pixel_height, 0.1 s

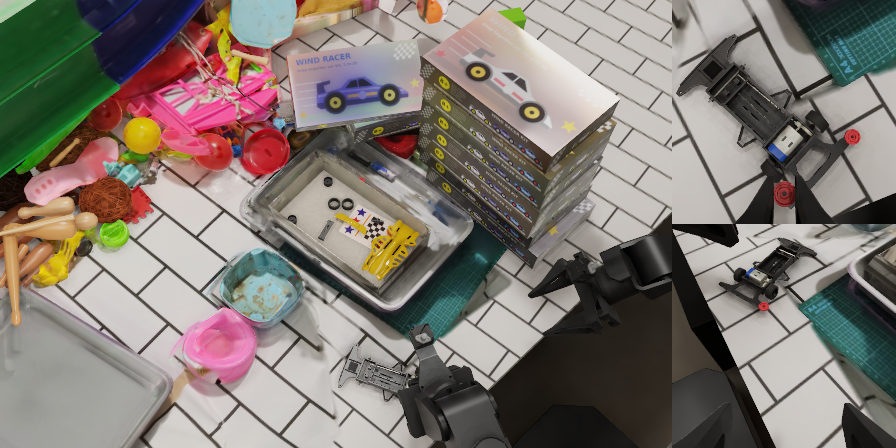R 301 1043 466, -80 57 -18, -21 0 98, 59. L 119 1068 359, -20 86 48, 93 2 36, 11. Camera 1151, 0 86 51, 100 0 0

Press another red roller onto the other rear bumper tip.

R544312108500500500501 L428405074498503498489
